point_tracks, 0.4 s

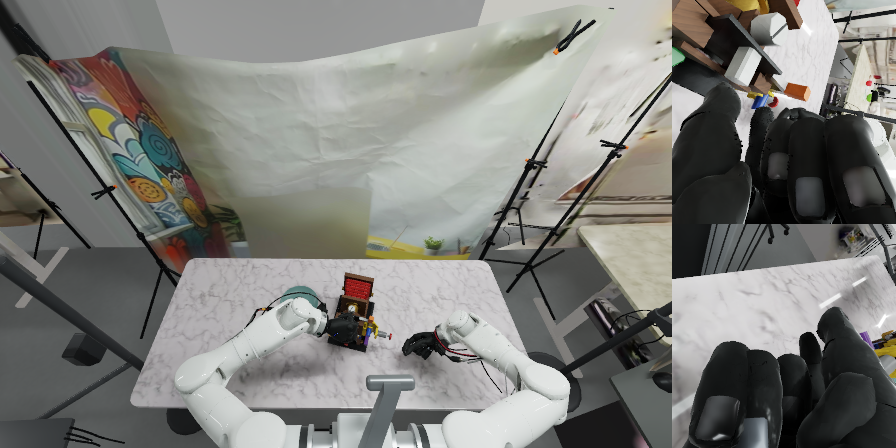R 265 490 1157, -99 11 -13, 4 -60 -80, 11, tips 26 -143 203, 33 -146 185, 12 -122 113, 25 -126 115, 25 -115 98. L 43 376 1111, 11 23 97, 97 18 -16, 25, tips -13 151 189, -2 173 194, -9 130 109, -4 127 98, 8 126 85. Camera 1320, 1 -69 -73
0: (434.7, 346.7, 1.173)
1: (404.3, 352.8, 1.170)
2: (406.1, 350.7, 1.145)
3: (0.026, -0.143, 0.203)
4: (0.033, -0.146, 0.185)
5: (0.012, -0.122, 0.113)
6: (0.025, -0.126, 0.115)
7: (0.025, -0.115, 0.098)
10: (344.8, 329.7, 0.995)
11: (353.6, 327.5, 1.108)
12: (341.6, 324.6, 1.115)
13: (-0.013, 0.151, 0.189)
14: (-0.002, 0.173, 0.194)
15: (-0.009, 0.130, 0.109)
16: (-0.004, 0.127, 0.098)
17: (0.008, 0.126, 0.085)

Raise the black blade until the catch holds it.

0: (434.0, 346.0, 1.191)
1: (402.8, 343.1, 1.205)
2: (404.5, 340.3, 1.183)
10: (344.8, 329.7, 0.995)
11: (354.0, 327.6, 1.108)
12: (341.2, 324.5, 1.115)
13: (-0.013, 0.151, 0.188)
